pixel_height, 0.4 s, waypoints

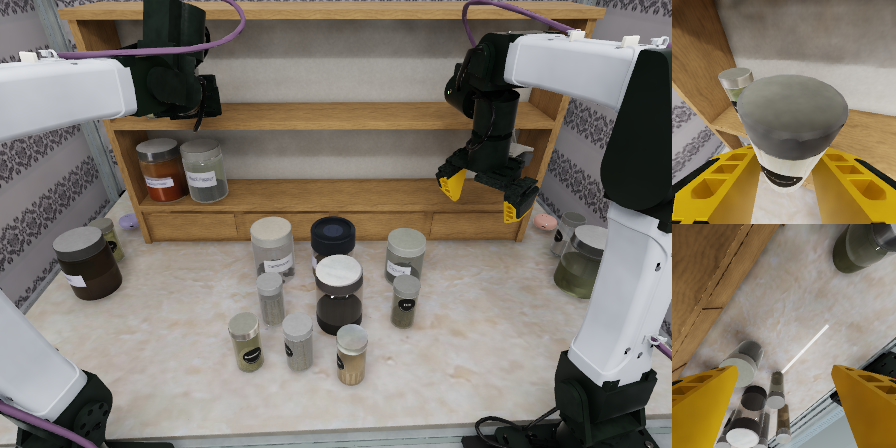R 245 343 559, 12 99 8, 67 -2 -74, 93. L -250 193 656, -29 31 90, 95 3 30, 43. Camera 530, 0 57 82, 100 0 0

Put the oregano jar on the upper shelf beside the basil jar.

R481204187500500500500 L184092347502500500457
